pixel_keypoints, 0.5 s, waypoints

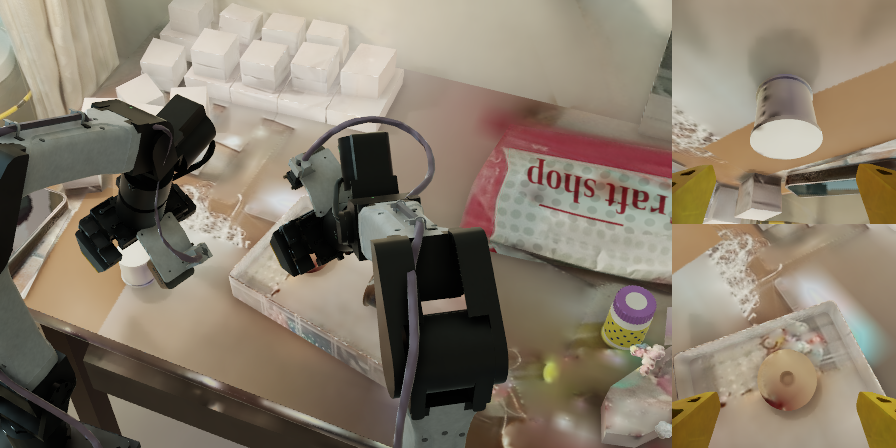R -24 8 1233, -40 5 92, 81 -44 37, 83. L -258 18 1252, -26 42 87, -71 52 -47, 83. Camera 1052, 0 -64 -77

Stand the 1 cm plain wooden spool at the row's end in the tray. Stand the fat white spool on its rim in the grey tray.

R520503500445538499515482501 L305457497263545499325484498
